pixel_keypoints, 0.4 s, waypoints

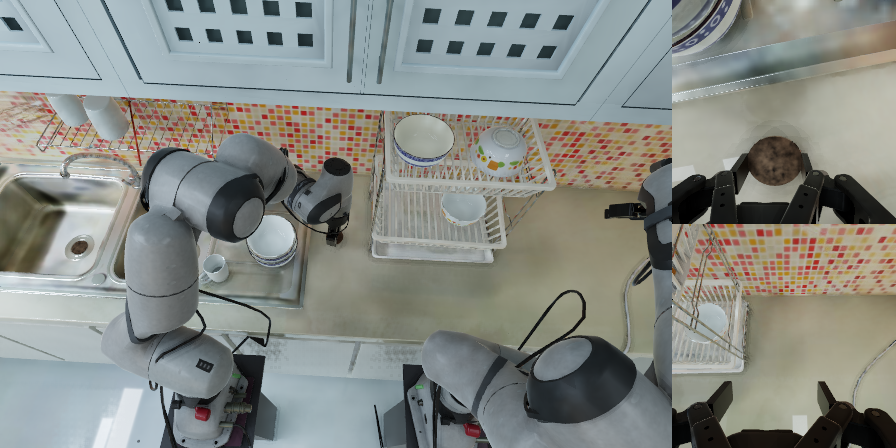R 658 -20 869, 1 5 100, 100 7 -1, 88. L -3 38 1259, -2 52 85, 23 -83 51, 59. Camera 1109, 2 -52 -85

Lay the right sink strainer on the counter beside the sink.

R834481500762485500813489500 L500493511501509507496535513
